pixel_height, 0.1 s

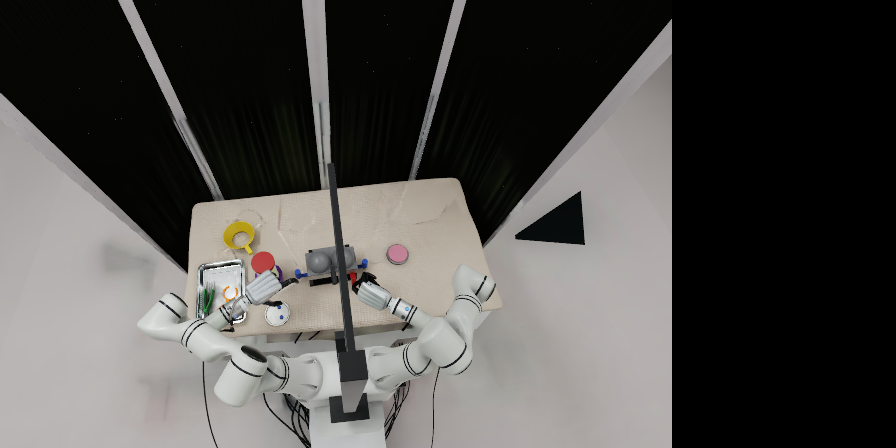R 84 1221 478, -18 74 65, -97 -23 -1, 37, tips -17 87 124, -34 117 149, -43 76 115, -55 77 96, -72 81 90. L -181 1156 419, 71 71 0, 60 -61 51, 90, tips 15 69 140, 28 143 154, 28 82 89, 43 83 79, 60 85 70. Camera 1340, -2 86 51, 100 2 0

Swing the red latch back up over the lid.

R366284114503499497501 L288292184500500500499t500500500i500500500
